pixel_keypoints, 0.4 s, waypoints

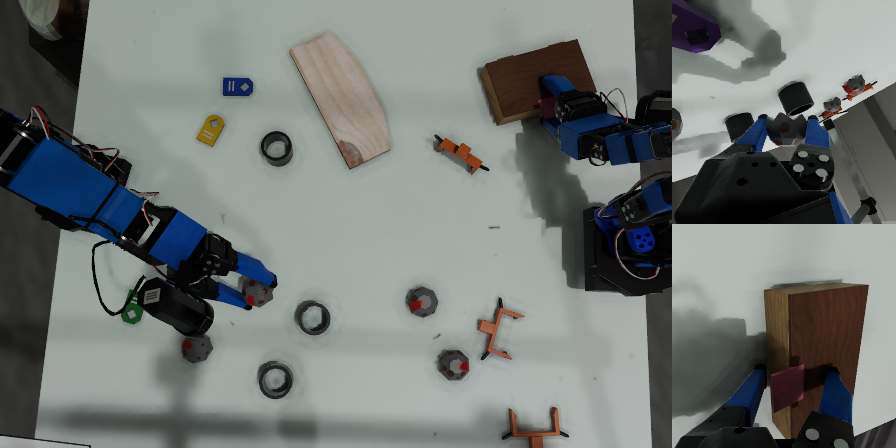R 278 -150 729, -15 -39 91, -20 -89 -41, 46. L -99 76 659, 67 53 52, 72 -63 -29, 36. Camera 722, 0 -16 -99

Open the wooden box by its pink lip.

R783328429726339441723265444 L330519501420596503411597501
